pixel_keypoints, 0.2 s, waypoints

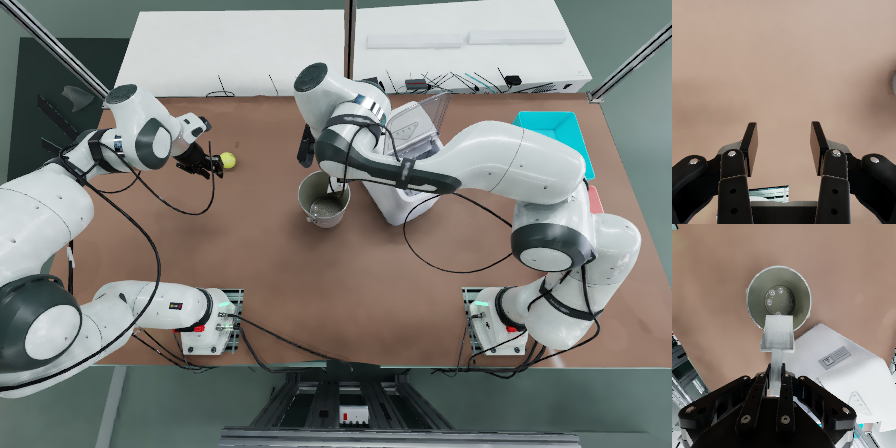R 47 -144 801, 25 33 91, 19 -94 29, 19. L -405 -162 899, 14 32 94, 99 -4 -13, 45. Camera 1066, -1 -32 -95

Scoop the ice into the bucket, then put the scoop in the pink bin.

R512384469526424469526415464 L356397500387426501371428499
